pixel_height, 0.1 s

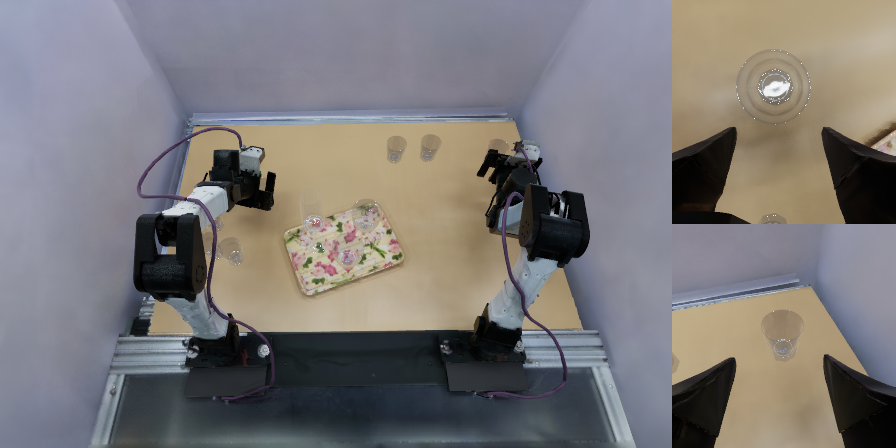R 463 827 658, 25 4 97, 97 0 -25, 83. L -238 875 567, 20 76 62, 96 -3 -28, 83. Camera 948, -1 88 48, 100 1 0

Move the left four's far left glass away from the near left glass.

R503159121500500500501 L232205130501487499501
